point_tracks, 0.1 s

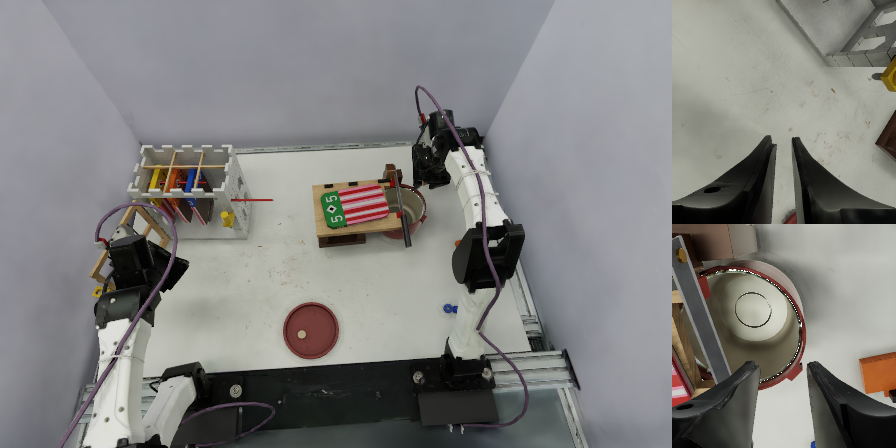R 238 -109 995, -4 9 99, 100 0 4, 33. L -366 94 864, -18 -25 95, 64 -76 -8, 11. Camera 995, -1 -49 -87
0: (438.0, 173.4, 0.875)
1: (414.2, 183.6, 0.994)
2: (433.8, 183.7, 0.996)
10: (167.3, 284.9, 0.750)
11: (184.2, 259.2, 0.863)
12: (176.3, 269.0, 0.865)

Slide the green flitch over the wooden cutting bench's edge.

0: (430.9, 169.5, 0.848)
1: (408.4, 181.6, 0.967)
2: (428.9, 181.5, 0.967)
10: (180.0, 286.7, 0.756)
11: (192.9, 256.6, 0.865)
12: (186.5, 267.1, 0.870)
